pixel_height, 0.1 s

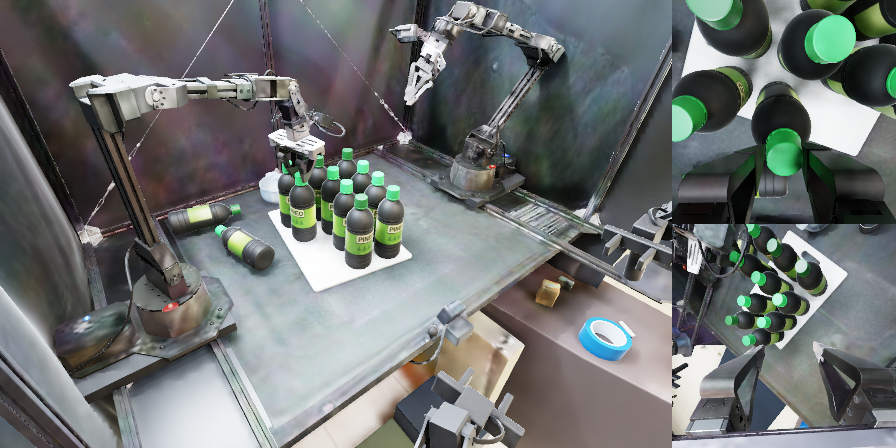R 182 258 885, -52 82 -25, 29 44 85, 56. L -86 405 754, 9 100 3, 74 -5 -67, 29. Camera 604, 0 59 81, 100 0 0

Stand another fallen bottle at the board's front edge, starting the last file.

R409099346500500500500 L300180192498500501471
